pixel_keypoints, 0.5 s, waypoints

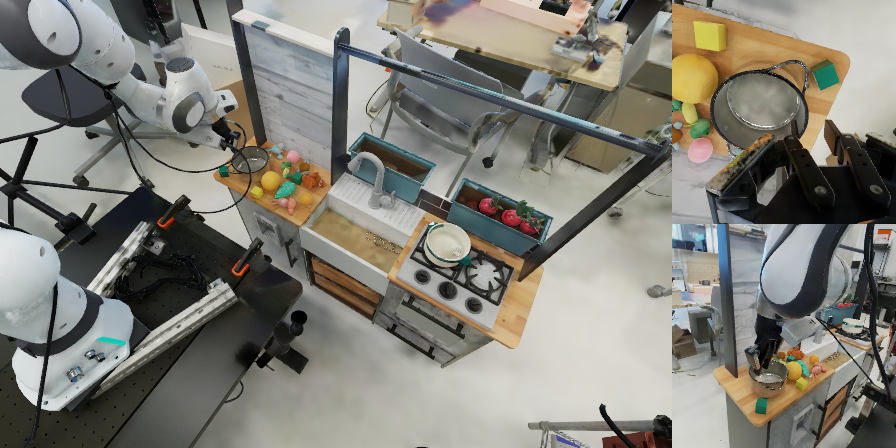R -362 -256 1113, 5 39 92, -96 -25 16, 33. Camera 926, 0 -53 -85

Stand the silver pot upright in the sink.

R388373562408407556393401557
